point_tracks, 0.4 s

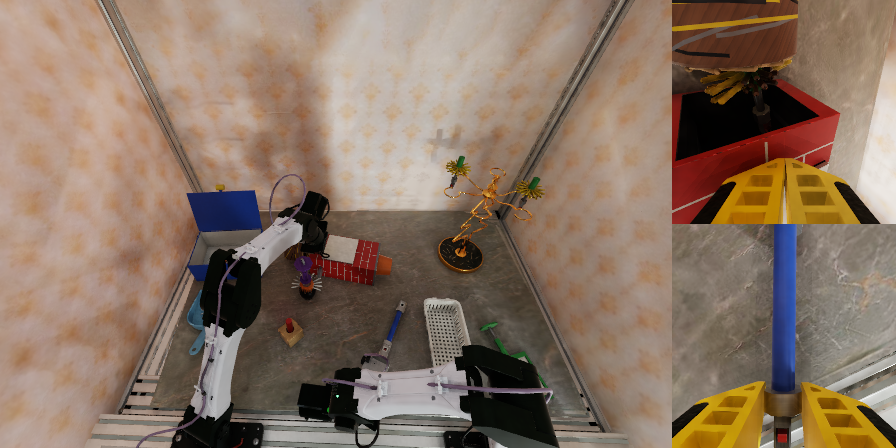R 68 412 687, 21 41 88, 88 32 -36, 22. L -50 60 942, 19 27 95, 18 -96 23, 0. Camera 823, -1 -69 -72
0: (357.0, 404.2, 0.581)
1: (356.6, 392.6, 0.695)
2: (372.7, 402.0, 0.680)
10: (311.0, 233.6, 0.829)
11: (321.4, 239.3, 0.945)
12: (320.2, 245.3, 0.940)

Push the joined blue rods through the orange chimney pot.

0: (359.4, 405.4, 0.601)
1: (363.0, 389.3, 0.716)
2: (373.5, 395.1, 0.707)
10: (312.3, 239.6, 0.842)
11: (321.9, 247.7, 0.956)
12: (320.6, 253.5, 0.950)
